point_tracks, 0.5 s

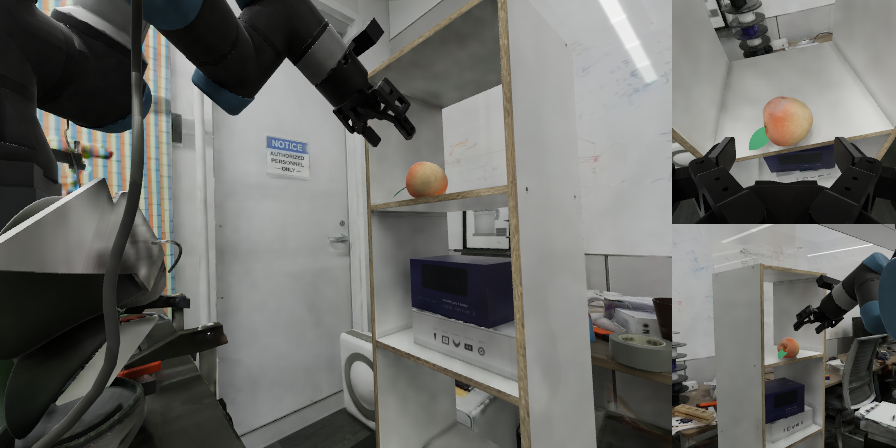R 99 -153 504, 69 56 45, 48 11 -87, 85. Camera -56, -4 -100 3
0: (346.1, 84.9, 0.450)
1: (374.0, 142.1, 0.550)
2: (412.7, 132.9, 0.459)

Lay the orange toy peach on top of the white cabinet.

0: (352.2, 93.7, 0.448)
1: (379.1, 147.9, 0.550)
2: (419.8, 139.8, 0.460)
